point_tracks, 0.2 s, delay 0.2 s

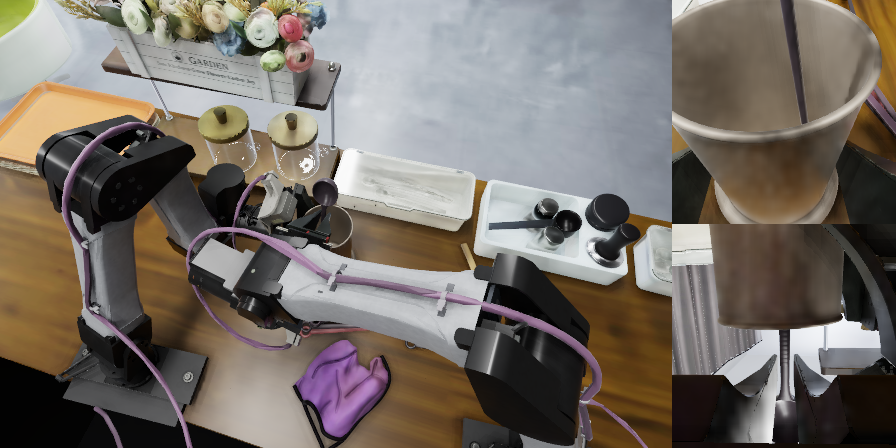R -21 -4 624, 26 -36 90, -94 -30 16, 12. L -17 44 725, 97 22 -6, -22 84 -50, 84. Camera 694, 0 -52 -85
0: (294.1, 254.9, 0.517)
1: (331.7, 224.7, 0.622)
2: (312.3, 218.6, 0.627)
10: (261.1, 233.8, 0.732)
11: (319.4, 275.1, 0.699)
12: (332.8, 223.8, 0.751)

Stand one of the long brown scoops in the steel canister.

0: (296.0, 264.1, 0.538)
1: (331.1, 231.8, 0.642)
2: (319.2, 228.4, 0.646)
10: (260.7, 234.2, 0.732)
11: (320.1, 270.9, 0.703)
12: (331.2, 229.1, 0.749)
